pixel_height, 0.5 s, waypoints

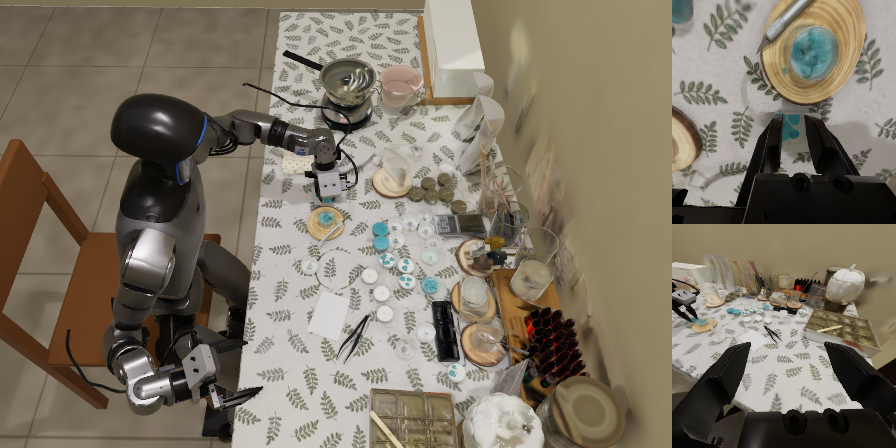R -148 906 310, 89 26 37, 39 0 -92, 82. L -20 1080 799, 4 98 -21, -99 0 -16, 23. Camera 1101, 0 83 55, 100 0 0

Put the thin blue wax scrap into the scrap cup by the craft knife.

L326199014501501501500
